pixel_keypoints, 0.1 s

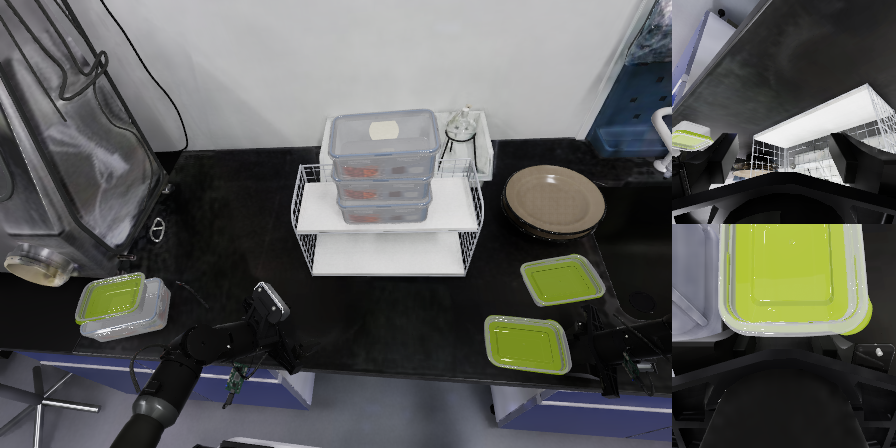R 470 269 723, -45 45 77, 18 -80 57, 49. L -75 200 685, 62 7 79, -62 -57 54, 86. Camera 813, -13 -60 -79

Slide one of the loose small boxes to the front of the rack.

R766665522709705523704661517 L412670500446622502478685497
